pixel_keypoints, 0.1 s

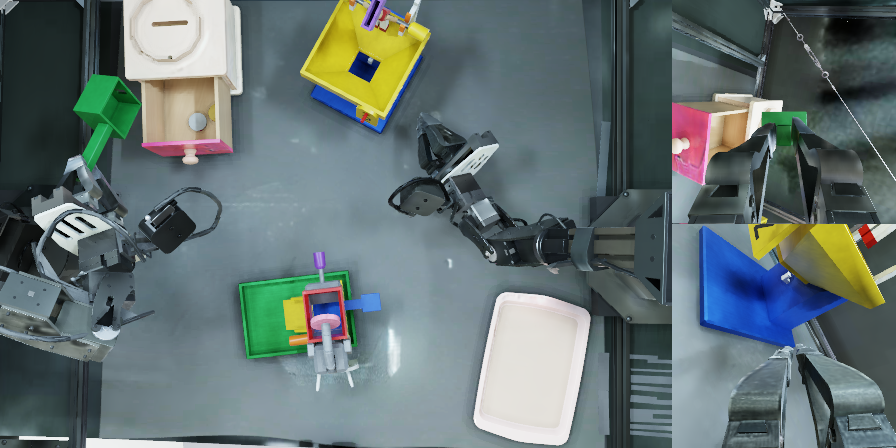R 133 -155 807, -47 -83 30, 41 -50 -76, 0. L -305 -68 651, -26 -85 46, -21 -41 -89, 12. Camera 876, -3 -5 -100

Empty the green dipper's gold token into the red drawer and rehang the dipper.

R631443500 L257554489256419508268431491
